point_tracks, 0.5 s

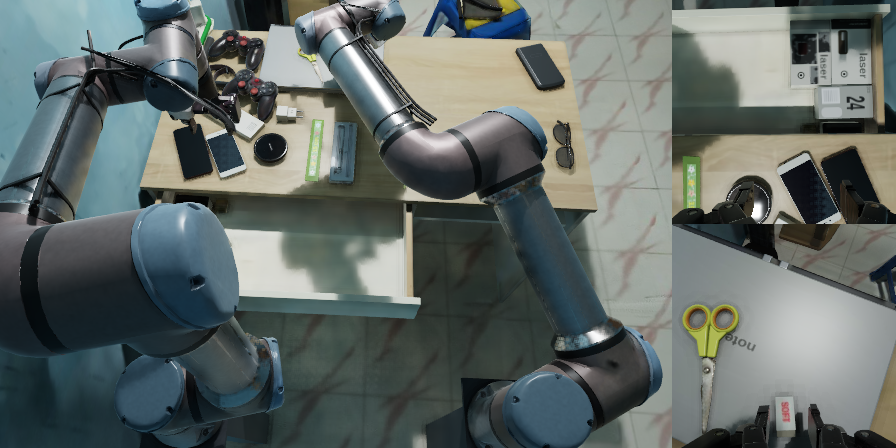R 38 -454 1253, -3 29 96, 96 -27 11, 34. L -257 -197 984, 2 45 89, -100 -6 5, 72. Camera 997, -2 -45 -89
0: (353.6, 20.8, 1.138)
1: (340.8, 54.8, 1.250)
2: (360.2, 50.2, 1.256)
10: (195.7, 89.0, 0.876)
11: (190.6, 128.3, 0.986)
12: (233.9, 130.6, 0.981)

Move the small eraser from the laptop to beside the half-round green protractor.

0: (353.4, 21.8, 1.141)
1: (340.8, 55.7, 1.253)
2: (360.0, 51.1, 1.259)
10: (195.8, 89.0, 0.876)
11: (190.5, 128.4, 0.986)
12: (234.1, 130.7, 0.981)
